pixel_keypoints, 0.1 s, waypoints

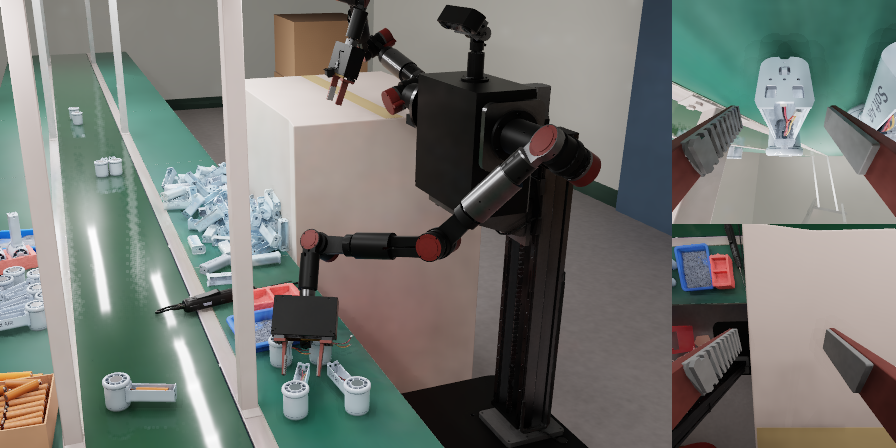R -3 -369 2238, -29 93 23, -33 -32 89, 70. L -74 313 1637, -6 94 -33, 100 3 -9, 68. Camera 903, 0 -94 -34

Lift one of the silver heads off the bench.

R511253500 L470628498488712497445708497
